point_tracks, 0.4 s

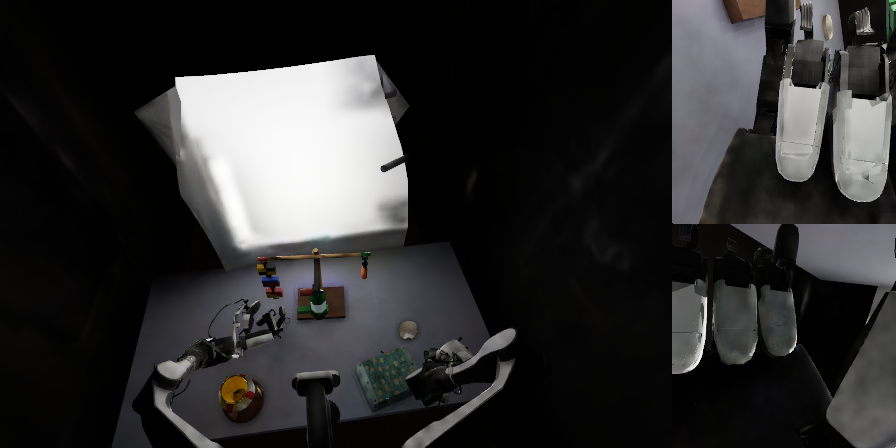R 328 430 1103, -23 6 97, -90 38 -24, 70, tips 41 115 69, 43 18 77, 27 72 3, 40 72 -13, 54 69 -27. L -225 282 1201, 19 -54 82, 98 14 -14, 65, tips 28 -109 70, 25 -18 73, 28 -67 7, 43 -64 -4, 59 -60 -15. Camera 1175, -3 -65 -76
0: (464.3, 376.5, 0.986)
1: (453.7, 355.9, 1.113)
2: (429.7, 369.6, 1.092)
3: (0.041, 0.115, 0.069)
4: (0.043, 0.018, 0.077)
5: (0.027, 0.072, 0.003)
6: (0.040, 0.072, -0.013)
7: (0.054, 0.069, -0.027)
10: (256.2, 336.0, 1.102)
11: (281.5, 309.8, 1.195)
12: (257.5, 305.5, 1.206)
13: (0.028, -0.109, 0.070)
14: (0.025, -0.018, 0.073)
15: (0.028, -0.067, 0.007)
16: (0.043, -0.064, -0.004)
17: (0.059, -0.060, -0.015)

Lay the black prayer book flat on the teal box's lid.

0: (465.2, 382.1, 0.988)
1: (456.1, 360.6, 1.116)
2: (429.5, 373.5, 1.094)
3: (0.041, 0.114, 0.069)
10: (256.2, 336.0, 1.102)
11: (282.4, 309.9, 1.194)
12: (256.6, 305.4, 1.207)
13: (0.028, -0.108, 0.070)
14: (0.025, -0.019, 0.073)
